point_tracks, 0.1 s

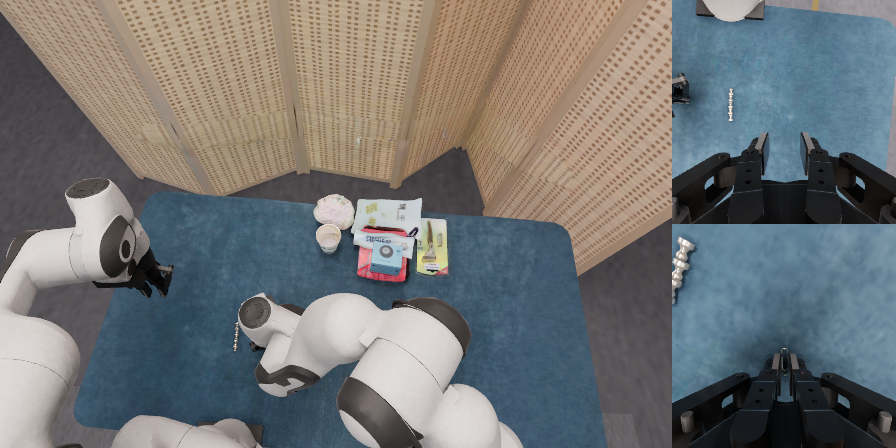R -169 330 1138, 0 44 90, 87 -44 22, 7. L -424 154 943, 2 67 74, -100 3 0, 29. Camera 1185, 0 -45 -90
0: (269.8, 332.3, 1.030)
1: (272.0, 343.3, 1.135)
2: (280.5, 338.5, 1.141)
10: (134.7, 259.2, 0.854)
11: (144.2, 290.4, 0.943)
12: (165.2, 289.8, 0.943)

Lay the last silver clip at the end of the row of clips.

0: (270.3, 331.3, 1.024)
1: (273.6, 341.9, 1.129)
2: (280.0, 338.3, 1.134)
10: (138.6, 261.0, 0.860)
11: (147.7, 291.8, 0.950)
12: (168.6, 291.2, 0.950)
